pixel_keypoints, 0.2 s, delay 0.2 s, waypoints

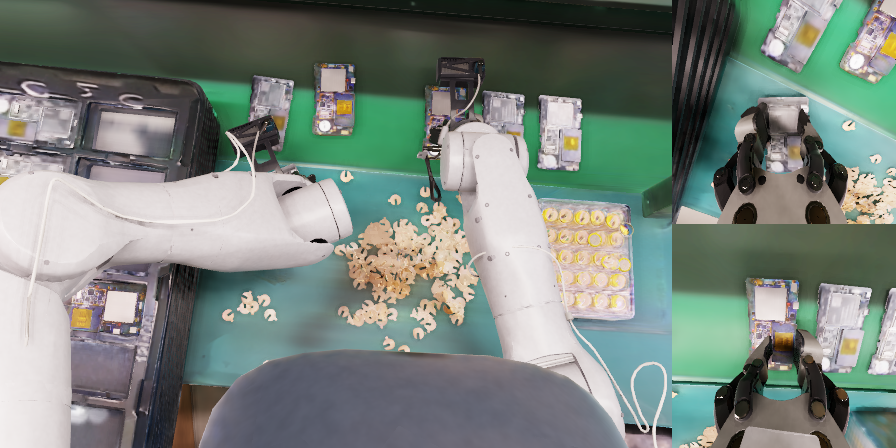R 197 -155 1070, 3 -32 95, 100 2 -3, 29. L -89 -62 1034, -22 -23 95, 92 -38 12, 39. Camera 1028, 0 -21 -98

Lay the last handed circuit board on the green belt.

R627375479597353482633352482 L456462495463429496424452495
